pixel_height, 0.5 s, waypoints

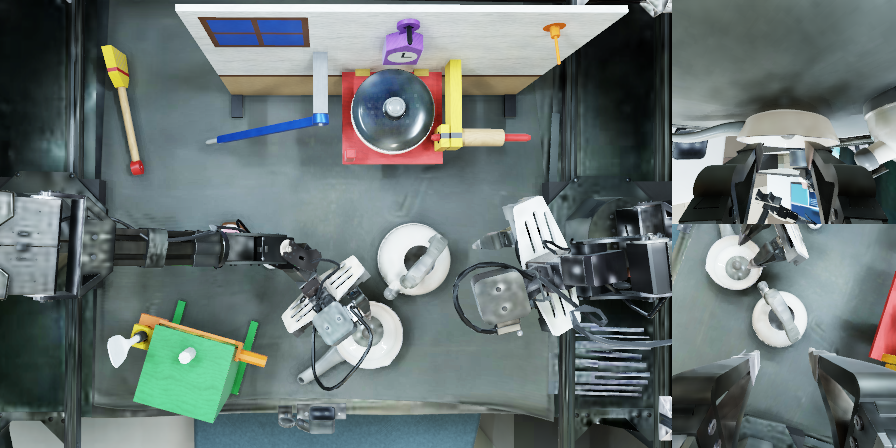R 209 629 -37, -39 92 -4, -32 -9 94, 40. L 52 823 -151, 55 57 -61, 77 -5 64, 41. Camera 868, 2 100 2, 100 -2 0

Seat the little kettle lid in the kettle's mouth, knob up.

R487263239500500500501 L364329034500500498501
